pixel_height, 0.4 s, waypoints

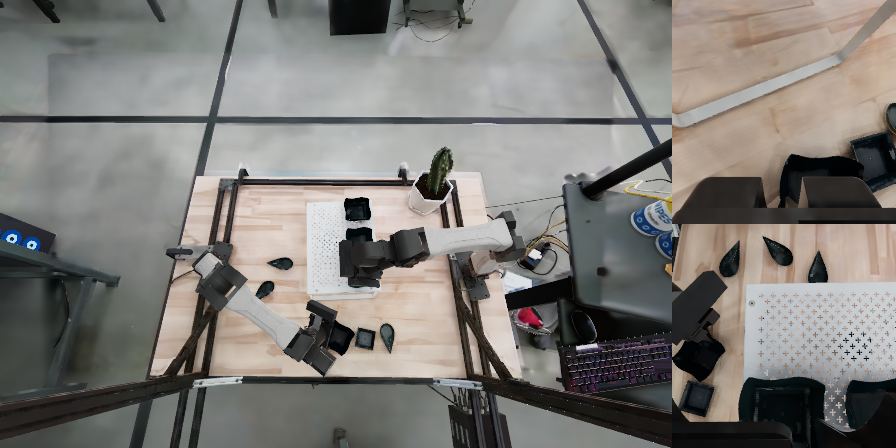R 85 852 202, -50 87 -2, -4 0 100, 63. L -26 1024 35, 42 81 42, 88 -23 -42, 4. Camera 1051, 0 92 39, 100 0 0

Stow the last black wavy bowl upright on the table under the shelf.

R373273233504492500503 L323330095501500502496
